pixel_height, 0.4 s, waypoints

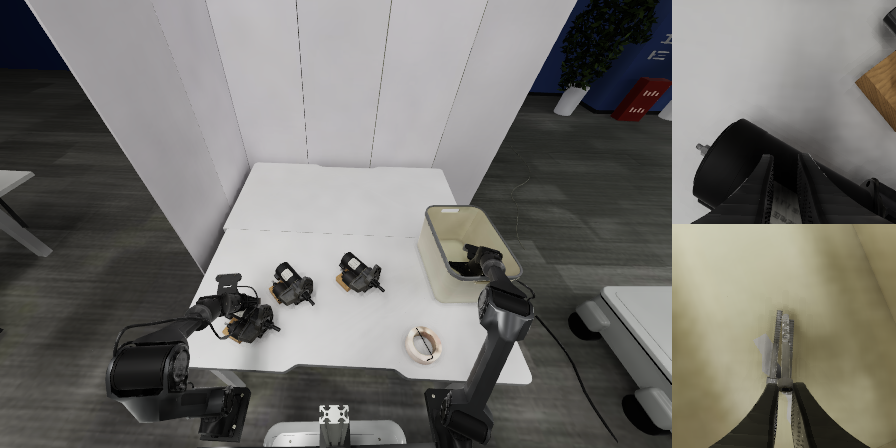R 522 853 543, 11 96 26, 91 0 -41, 7. L -313 818 413, -4 87 49, 100 0 7, 13. Camera 913, 1 72 69, 100 -2 0

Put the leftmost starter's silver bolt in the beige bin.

R465277058500500500493 L241304089496499499499
